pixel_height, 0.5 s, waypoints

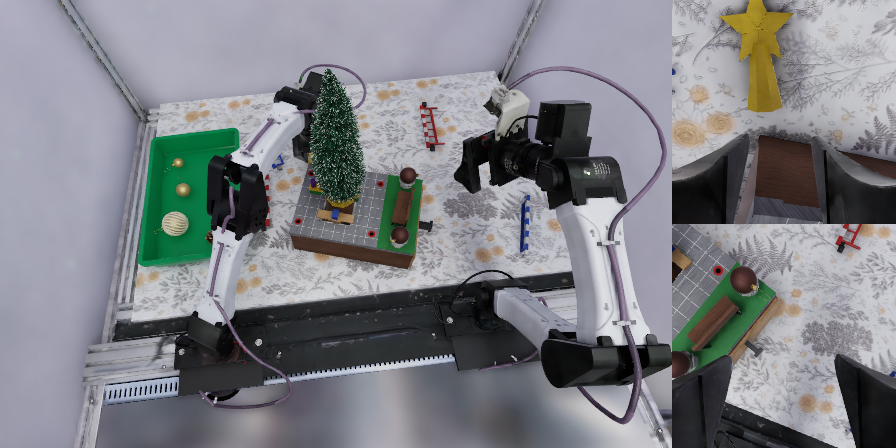R 265 609 441, -39 61 69, 88 3 47, 85. L -70 806 623, 4 93 37, 99 -8 8, 52. Camera 881, -2 89 46, 100 2 0

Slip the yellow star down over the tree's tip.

R486170253494518494501 L312156072499496505501
